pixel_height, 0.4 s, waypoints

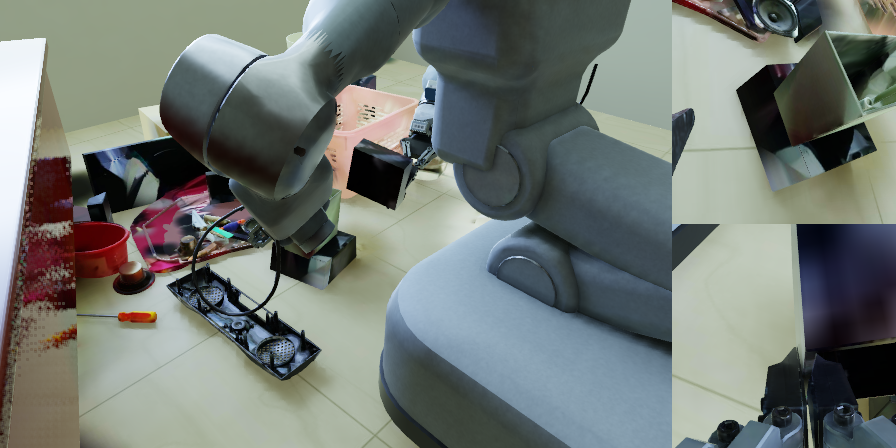R 159 570 1078, -35 60 -72, -93 -12 36, 3. L -115 537 885, -19 54 82, 71 -50 49, 100. Camera 780, 0 53 85, 100 0 0

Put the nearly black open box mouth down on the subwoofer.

R370166260485521517497 L299168315524513477501
